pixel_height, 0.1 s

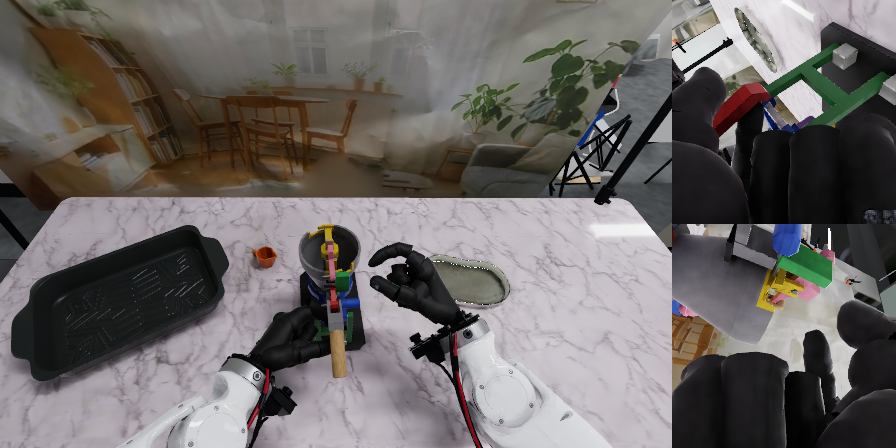R 63 457 328, -91 -42 -2, 4 -4 -100, 18, tips -14 -134 184, 0 -163 191, -24 -135 99, -2 -129 88, 10 -129 84. L 3 569 278, 100 2 10, -10 36 93, 19, tips -11 142 196, 0 163 185, -23 135 90, -9 132 79, 7 126 76. Camera 705, 0 73 68, 100 -1 0

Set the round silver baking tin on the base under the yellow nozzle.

R376270248500500500503t500500500i500500500r500500500 L322336134500500500504t500501500i500499500
